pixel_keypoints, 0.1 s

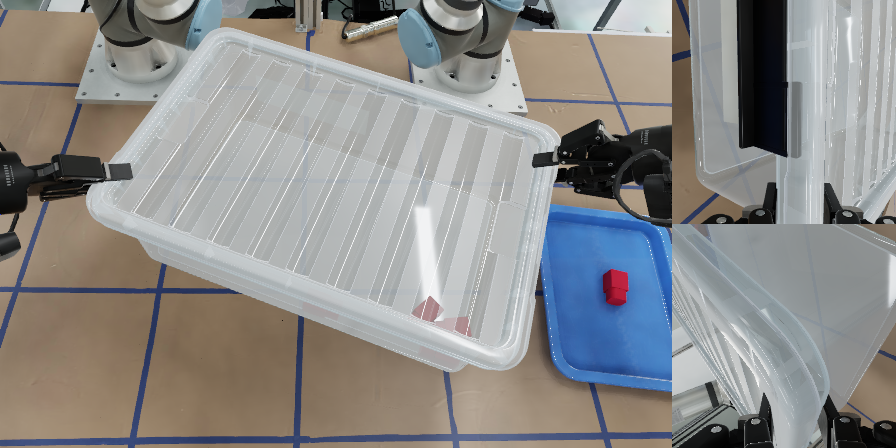R -298 -67 666, 75 -13 65, -62 19 76, 33. L 307 -82 716, -77 4 63, -53 -59 -61, 32. Camera 805, 6 -50 -87

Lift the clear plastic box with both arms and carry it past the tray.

R181463505284444527280450488 L790399524697412533700424506
